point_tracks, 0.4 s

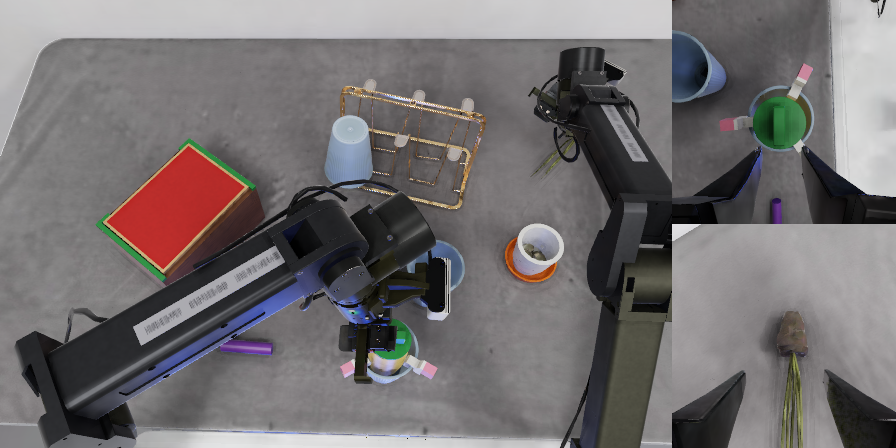R 421 -175 962, 40 -9 91, 75 61 -27, 57. L 53 122 668, 28 47 84, -9 88 -46, 30. Camera 864, -3 -44 -90
0: (577.0, 117.4, 0.853)
1: (558.1, 111.2, 0.973)
2: (596.5, 136.0, 0.952)
10: (355.7, 288.4, 0.567)
11: (378.8, 345.2, 0.657)
12: (381.2, 305.3, 0.680)

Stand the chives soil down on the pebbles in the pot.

0: (577.2, 118.3, 0.868)
1: (560.2, 113.0, 0.988)
2: (599.2, 136.6, 0.964)
10: (355.8, 288.4, 0.567)
11: (378.8, 345.4, 0.657)
12: (381.2, 305.2, 0.680)
